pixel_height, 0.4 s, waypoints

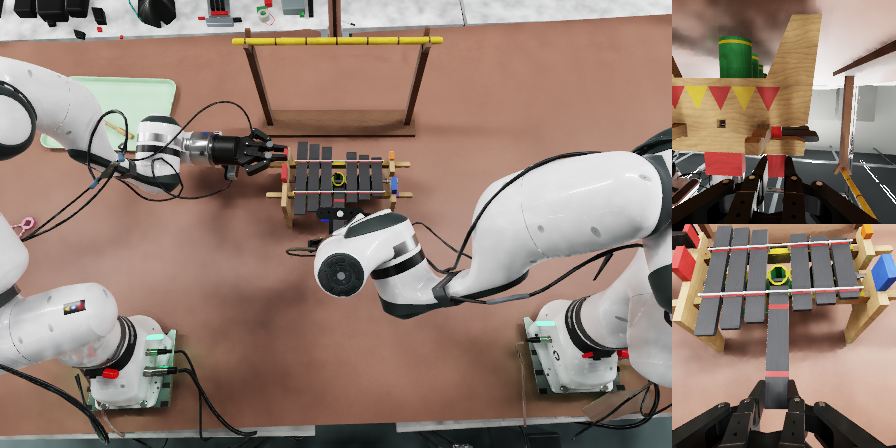R -11 901 299, -2 89 45, 100 2 -1, 27. L -153 890 533, 100 0 -6, 6 0 100, 20. Camera 1039, -2 93 36, 100 2 0

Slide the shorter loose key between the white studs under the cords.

R338232136500499499473 L282153149500500500480
